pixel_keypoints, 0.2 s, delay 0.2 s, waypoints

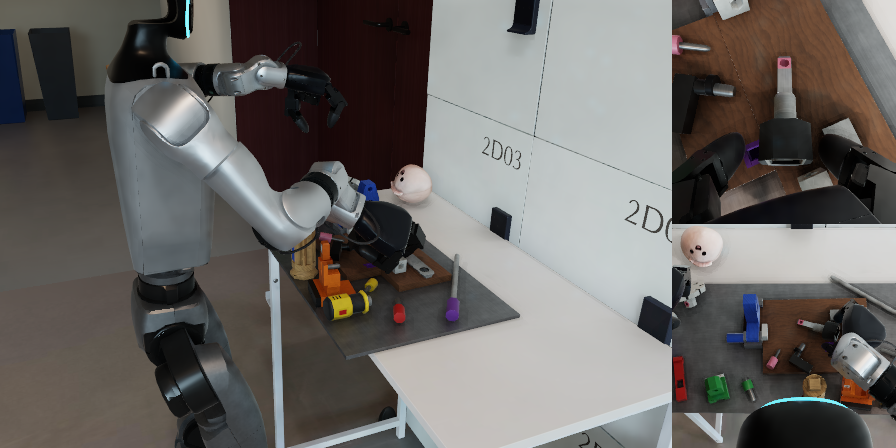R 84 49 1071, -2 54 84, 100 1 1, 52, tips -17 54 129, -19 115 126, -50 44 58. L -34 -195 1230, 16 90 41, 98 -19 4, 37, tips 11 60 124, 12 105 131, 46 41 54. Camera 514, 1 -92 -40

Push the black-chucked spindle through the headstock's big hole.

R555485500530542500568542500m500500500 L472262500499349500468358500t500500500i500499500
